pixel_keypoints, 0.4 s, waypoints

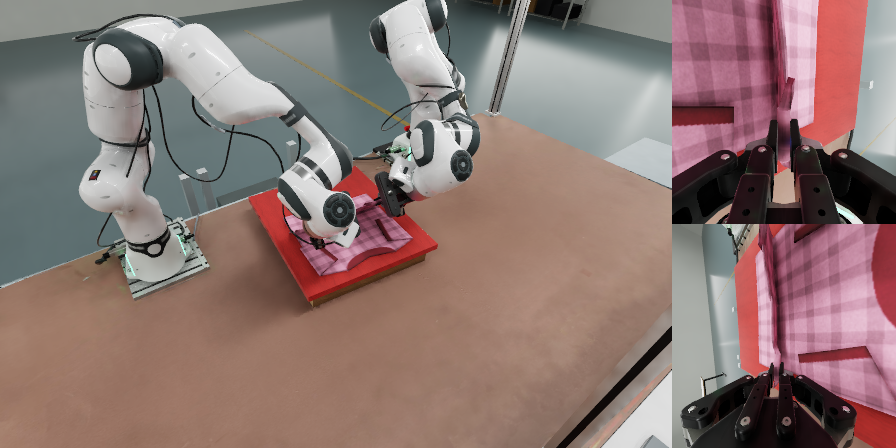R -77 13 1120, -23 12 97, 29 96 -5, 12. L 132 -70 1191, -45 18 87, -32 -95 3, 12. Camera 878, 0 -76 -65

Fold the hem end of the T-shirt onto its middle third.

R486510506477507506479517508 L569467513544473511547482513
